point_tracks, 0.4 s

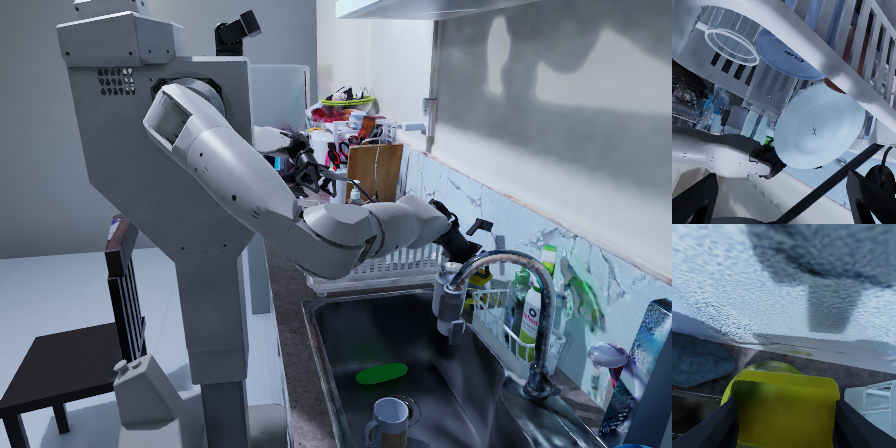R 368 125 1162, 64 67 37, 34 18 -92, 52. L -33 -98 1371, 45 76 -46, 64 8 76, 79. Camera 826, 0 -94 -34
0: (453.3, 242.0, 1.119)
1: (470.3, 268.8, 1.196)
2: (488.1, 276.5, 1.129)
10: (308.4, 164.1, 1.427)
11: (335.6, 193.8, 1.409)
12: (314.1, 189.4, 1.333)

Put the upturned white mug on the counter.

0: (452.4, 242.9, 1.120)
1: (469.8, 269.7, 1.196)
2: (486.7, 277.2, 1.132)
10: (318.3, 169.2, 1.404)
11: (344.9, 201.1, 1.379)
12: (313.3, 201.1, 1.322)
